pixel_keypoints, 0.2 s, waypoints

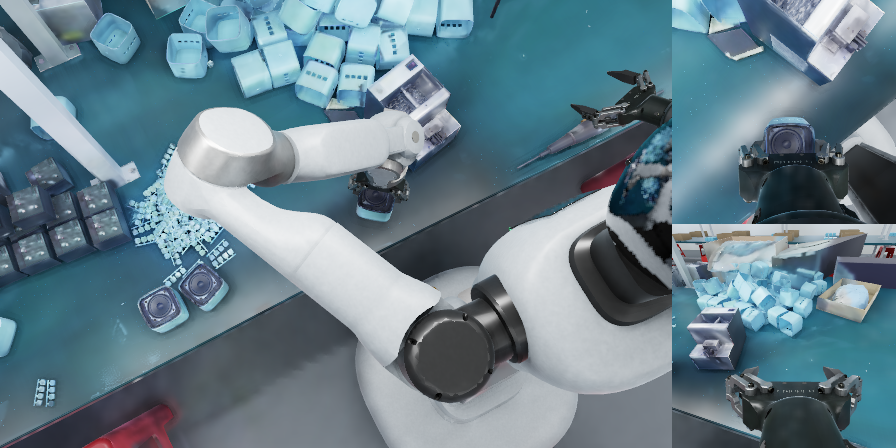R 485 -260 1229, -55 -43 71, 75 -63 20, 102. L 83 -54 1308, 0 25 97, 98 20 -5, 73. Camera 1317, 1 -26 -97

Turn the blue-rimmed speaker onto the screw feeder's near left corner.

L553432501566470500531450502
